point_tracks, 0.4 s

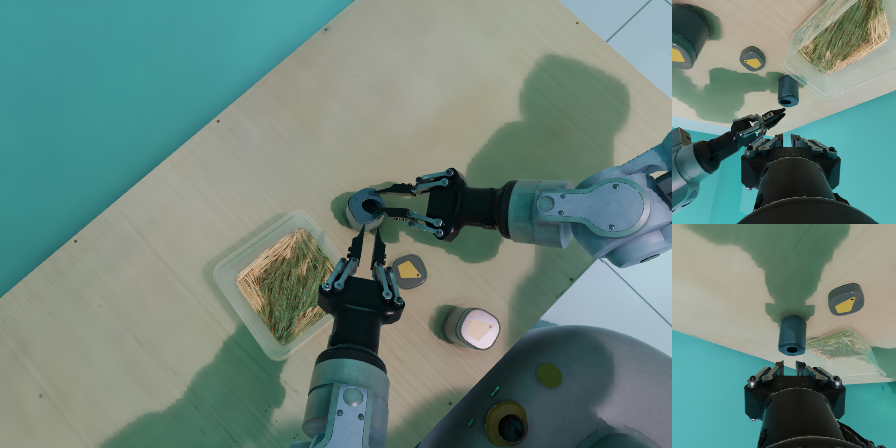R 63 -33 671, -80 -9 60, -17 98 -9, 22. L 42 11 584, 15 -71 68, -98 -18 3, 15. Camera 756, 0 -19 -98
0: (462.0, 206.3, 0.599)
1: (383.2, 186.2, 0.673)
2: (378.3, 215.2, 0.669)
10: (358.4, 315.7, 0.502)
11: (356.0, 230.5, 0.585)
12: (384.2, 235.6, 0.584)

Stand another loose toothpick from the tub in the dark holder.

0: (501.7, 202.4, 0.530)
1: (410.2, 173.3, 0.604)
2: (402.4, 219.2, 0.599)
10: (358.5, 315.6, 0.502)
11: (355.5, 230.3, 0.585)
12: (384.6, 235.6, 0.584)
